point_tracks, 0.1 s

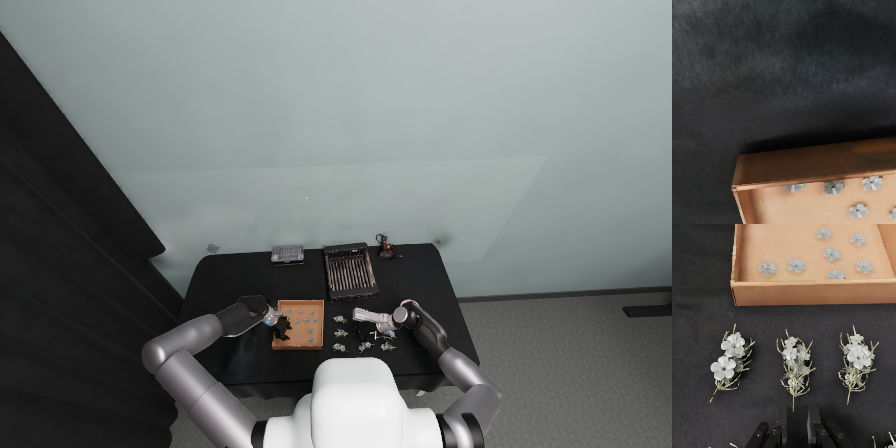R 72 454 1238, -73 39 56, 8 -76 65, 16. L -199 450 1218, 27 64 72, 9 -76 65, 34. Camera 1277, -1 -65 -76
0: (376.3, 326.4, 1.171)
1: (353.0, 336.4, 1.226)
2: (353.4, 327.9, 1.249)
10: (275.9, 320.9, 1.132)
11: (289.1, 326.2, 1.236)
12: (286.6, 339.3, 1.201)

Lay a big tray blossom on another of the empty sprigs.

0: (375.3, 327.2, 1.177)
1: (352.1, 337.2, 1.232)
2: (352.6, 328.7, 1.256)
10: (272.4, 323.4, 1.150)
11: (285.6, 328.6, 1.254)
12: (283.0, 341.6, 1.218)
